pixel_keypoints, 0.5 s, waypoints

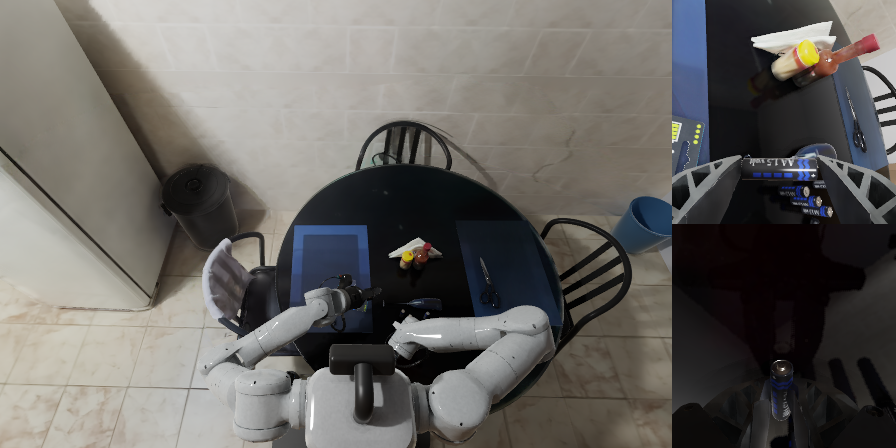R 277 387 1329, 27 27 93, -75 -54 38, 13. L 126 233 1307, 68 -4 74, 70 -27 -66, 50. Camera 1331, 0 -56 -83

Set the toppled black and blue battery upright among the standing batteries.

R589650480587665479583658476 L514612500544600503530605498
